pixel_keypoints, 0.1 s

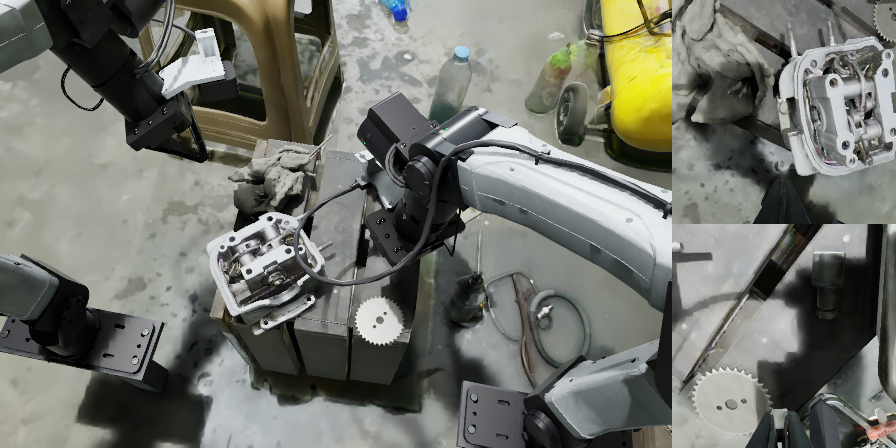R 82 35 687, -13 42 90, 87 -39 31, 6. L -167 -88 643, 45 51 73, 31 68 -66, 0. Camera 720, -1 -45 -89

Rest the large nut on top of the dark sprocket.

R571517468544565483559559477 L291288500
